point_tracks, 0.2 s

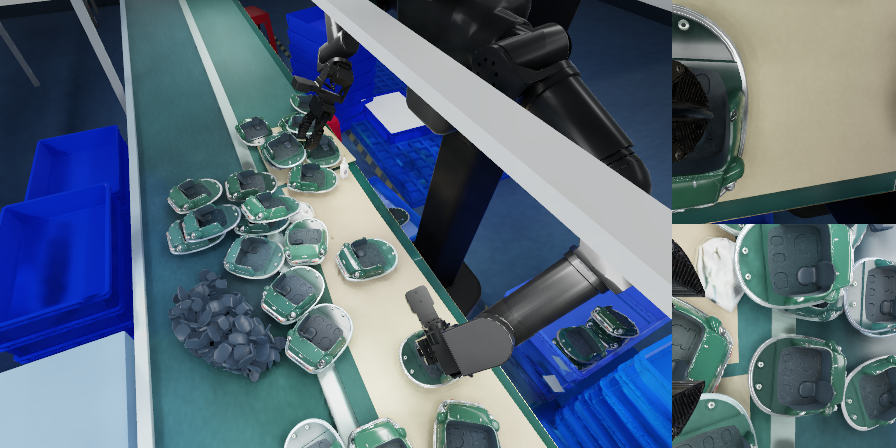R -107 -281 1230, -47 72 51, -39 -69 61, 63. L 237 299 906, 11 27 96, 91 -41 1, 5. Camera 952, 0 -66 -75
0: (320.5, 111.1, 1.168)
1: (309.0, 148.7, 1.204)
2: (300.9, 135.4, 1.255)
10: (437.3, 345.0, 0.791)
11: (434.4, 340.2, 0.906)
12: (425.2, 344.4, 0.906)

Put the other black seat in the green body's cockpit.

0: (320.4, 111.1, 1.168)
1: (309.0, 148.8, 1.204)
2: (300.9, 135.4, 1.255)
10: (435.9, 347.7, 0.799)
11: (432.2, 342.9, 0.914)
12: (425.0, 346.2, 0.914)
